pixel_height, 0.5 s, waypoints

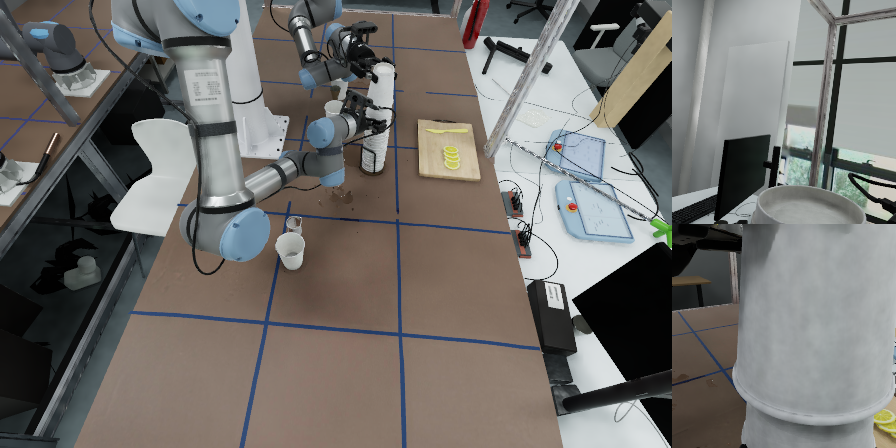R 147 752 963, 59 38 71, 77 0 -64, 77. L 164 609 967, 50 -2 -87, -86 -13 -49, 70. Camera 1010, 2 82 57, 100 -2 0

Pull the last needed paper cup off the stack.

R375117258500500500501 L391049492500500500499
